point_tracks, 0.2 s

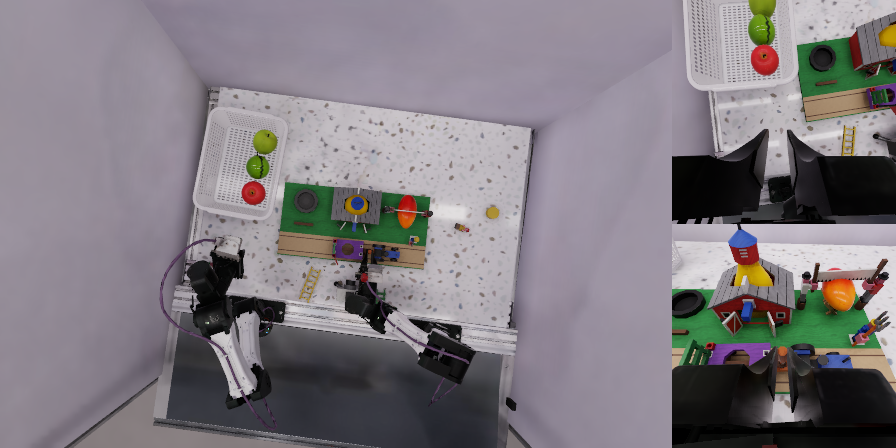R 109 95 1333, 10 -97 23, 99 10 -2, 11. L -284 77 1191, 19 -71 68, 97 25 -1, 25. Camera 1429, -1 -4 -100
0: (366.6, 290.7, 1.305)
1: (364.9, 252.9, 1.333)
2: (374.5, 253.9, 1.332)
10: (222.2, 284.2, 1.109)
11: (245.4, 252.5, 1.191)
12: (230.2, 248.6, 1.191)

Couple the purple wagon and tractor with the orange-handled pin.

0: (366.2, 290.5, 1.308)
1: (366.3, 253.0, 1.336)
2: (372.4, 253.6, 1.336)
10: (222.2, 284.2, 1.109)
11: (245.4, 252.6, 1.191)
12: (230.2, 248.7, 1.191)
